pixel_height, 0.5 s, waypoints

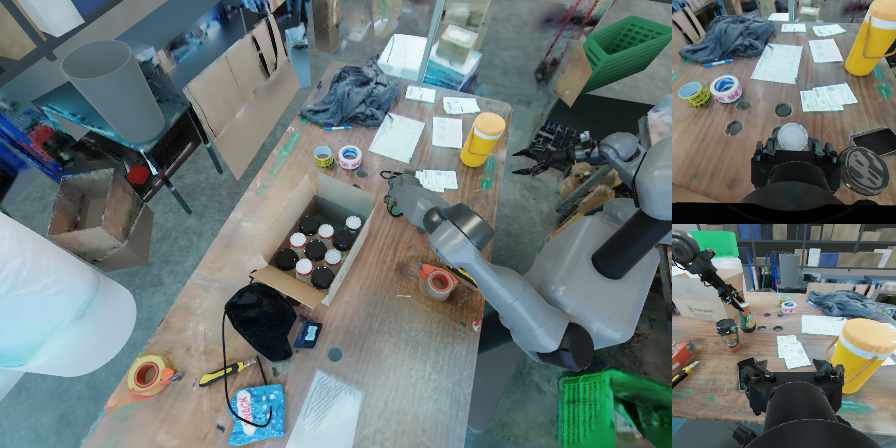R 692 956 836, -79 56 25, 29 -3 96, 89. L 259 1033 749, 14 80 58, 97 0 -24, 59. Camera 1186, 0 86 51, 100 0 0

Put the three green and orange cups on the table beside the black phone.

L403196142498500501486
